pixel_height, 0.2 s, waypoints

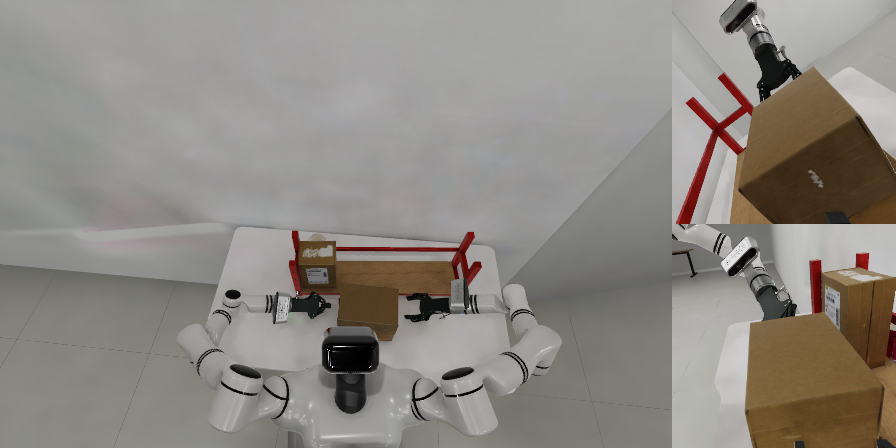R 234 1158 429, -85 51 14, 22 9 97, 62. L -41 1184 448, 92 37 12, -13 58 -80, 0. Camera 1331, -1 83 55, 100 1 0

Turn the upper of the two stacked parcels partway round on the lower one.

R409310165500495497500 L329305151500499496500
